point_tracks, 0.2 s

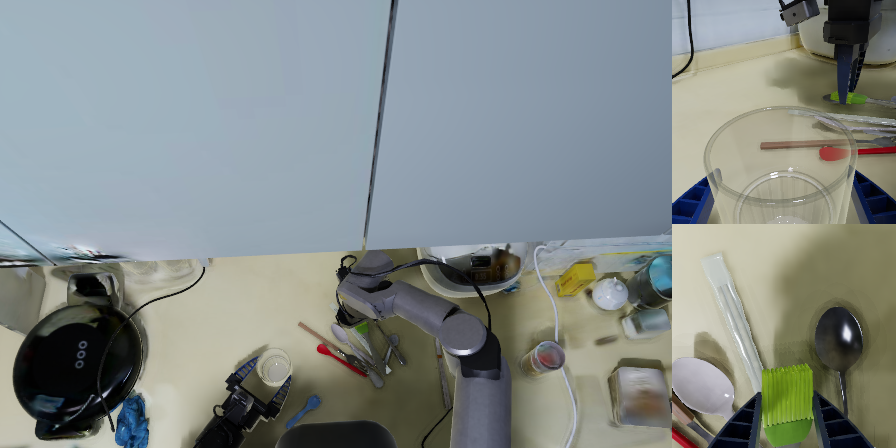R 62 253 1304, 0 46 89, 91 -37 19, 30. L -148 347 1209, 56 -68 47, 82 51 -25, 80. Camera 1315, 0 -46 -89
0: (362.5, 308.2, 1.197)
1: (351.3, 326.8, 1.299)
2: (369.1, 318.9, 1.309)
10: (240.6, 413.1, 1.152)
11: (290.4, 382.4, 1.196)
12: (257.1, 357.9, 1.222)

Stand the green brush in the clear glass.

0: (355.8, 312.4, 1.154)
1: (345.3, 325.9, 1.261)
2: (352.3, 322.3, 1.266)
10: (240.6, 413.1, 1.152)
11: (289.2, 381.5, 1.197)
12: (258.3, 358.8, 1.221)
